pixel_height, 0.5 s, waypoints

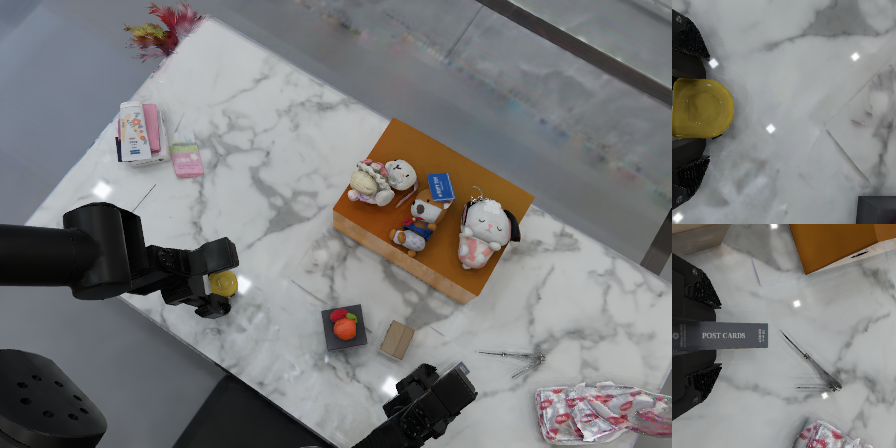R 182 1085 27, 46 82 35, 60 1 -80, 23. L -214 1113 210, 32 94 8, 26 0 -97, 50. Camera 1122, 0 96 28, 100 0 0

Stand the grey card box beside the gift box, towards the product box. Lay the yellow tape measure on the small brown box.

R441385048500500500477 L222285015500500500458
